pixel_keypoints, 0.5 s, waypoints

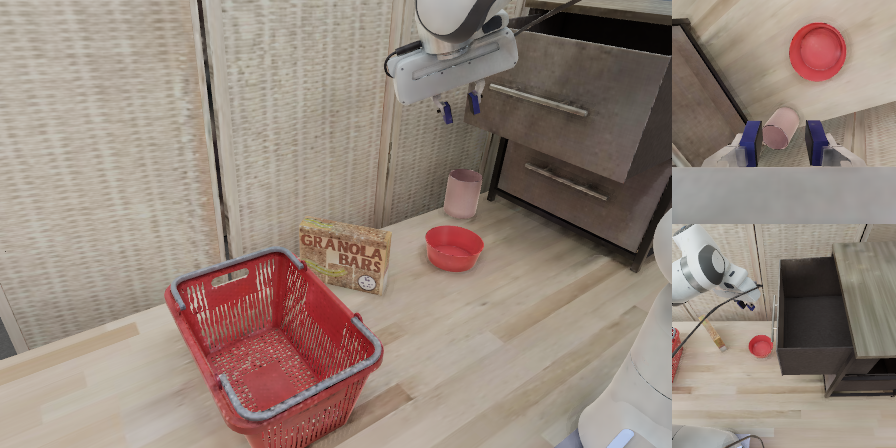R 219 -198 797, 32 73 60, -94 31 12, 37. Camera 544, 3 -86 -51

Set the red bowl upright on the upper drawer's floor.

R581403634603478619576481626
